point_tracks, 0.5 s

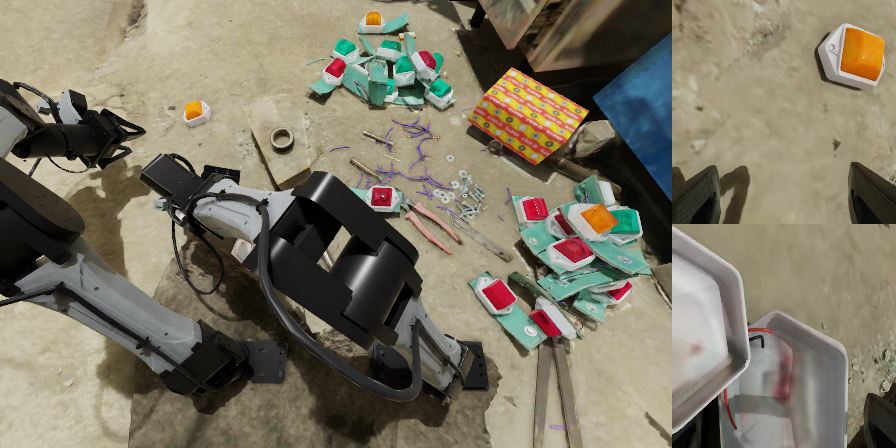R -254 -66 588, -27 -24 93, 19 -96 -20, 81. L -464 -189 590, 22 -30 93, 76 -54 -35, 63. Camera 563, 1 -37 -93
0: (214.9, 204.0, 0.476)
1: (221.4, 216.6, 0.598)
2: (225.9, 172.5, 0.578)
10: (69.1, 140.4, 0.478)
11: (140.2, 127.9, 0.575)
12: (122.5, 152.2, 0.604)

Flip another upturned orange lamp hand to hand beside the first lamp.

0: (220.8, 202.7, 0.509)
1: (226.5, 215.7, 0.631)
2: (231.0, 173.9, 0.613)
10: (58.3, 127.2, 0.442)
11: (135.3, 111.5, 0.532)
12: (123.2, 143.2, 0.568)
